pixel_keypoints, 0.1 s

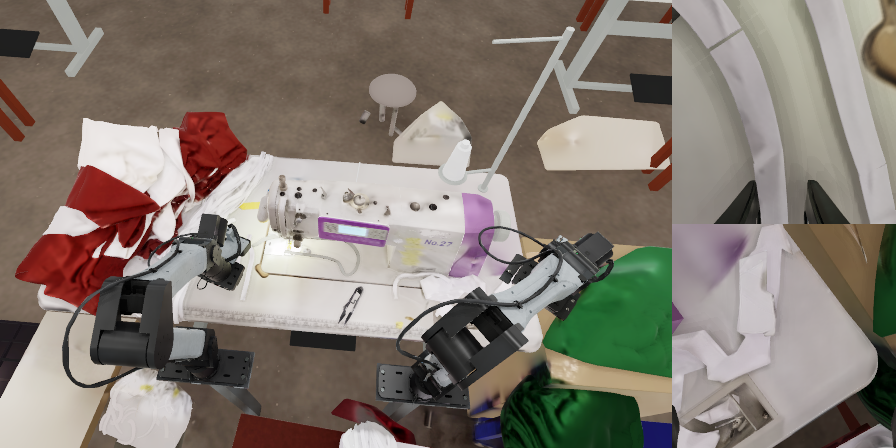R 436 148 882, 18 30 94, 77 55 -32, 98. L -273 142 1025, 6 35 93, 92 34 -19, 22. Camera 964, 2 -54 -84

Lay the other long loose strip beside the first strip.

R711586500669575501719624499 L380563499404585499388575500
